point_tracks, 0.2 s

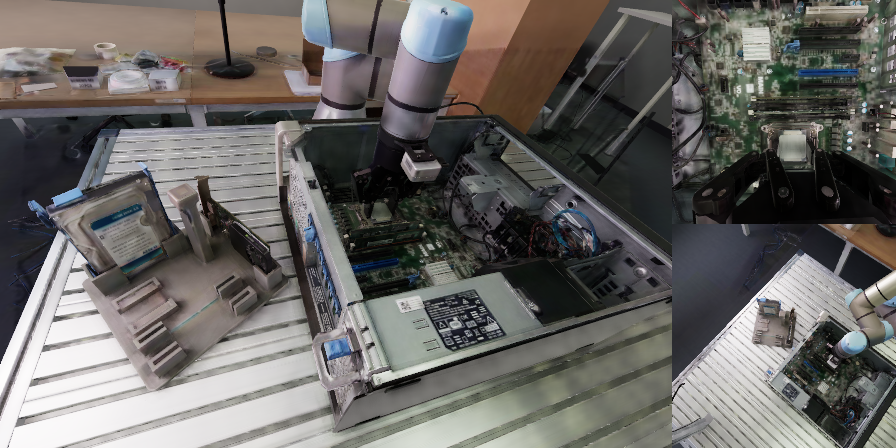R 84 -28 562, -12 68 72, -95 12 -28, 44. Camera 414, 12 -69 -72
0: (396.2, 156.4, 0.475)
1: (394.4, 207.6, 0.571)
2: (364.0, 211.4, 0.553)

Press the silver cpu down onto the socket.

0: (396.2, 156.3, 0.476)
1: (397.1, 207.2, 0.573)
2: (361.0, 211.6, 0.551)
